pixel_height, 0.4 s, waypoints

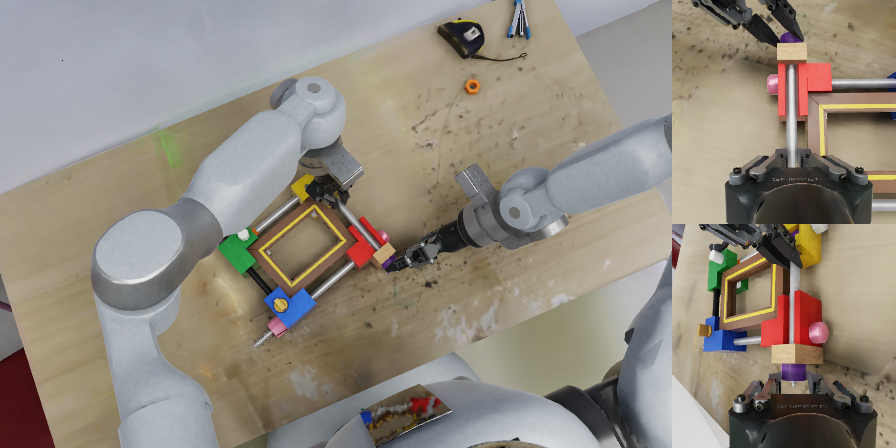R 104 1192 193, -64 74 -21, 58 64 50, 31. L 9 1193 301, 17 96 -20, -76 0 -65, 13. Camera 1239, 0 98 22, 100 0 0

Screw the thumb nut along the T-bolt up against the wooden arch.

R396262044482502522490 L341206045500500500487
